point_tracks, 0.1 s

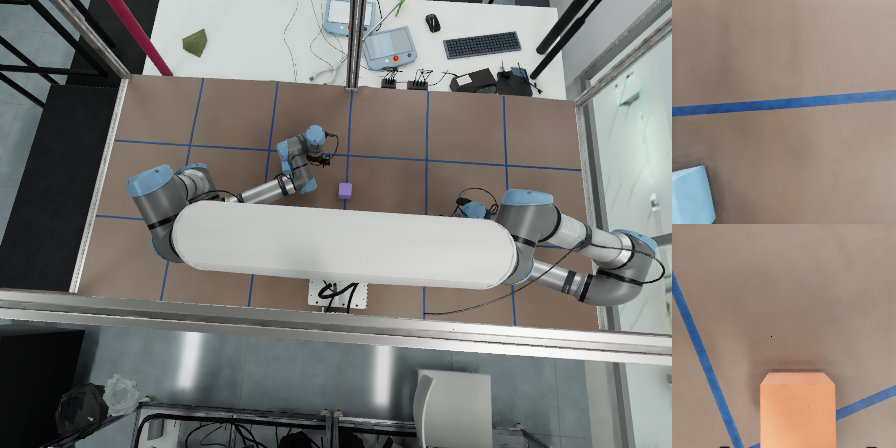R 502 26 1564, 0 24 97, 89 44 -10, 87. L -104 -284 1644, -8 20 98, 99 16 5, 88. Camera 1621, 0 -24 -97
0: (456.3, 223.3, 1.448)
1: (436.3, 224.4, 1.570)
2: (458.3, 234.9, 1.559)
10: (314.5, 154.1, 1.527)
11: (325.2, 166.1, 1.647)
12: (302.8, 162.3, 1.642)

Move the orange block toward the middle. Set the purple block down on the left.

0: (456.3, 223.4, 1.447)
1: (436.2, 224.4, 1.570)
2: (458.3, 235.0, 1.559)
10: (336.6, 170.0, 1.509)
11: (347.1, 180.9, 1.627)
12: (324.3, 178.4, 1.626)
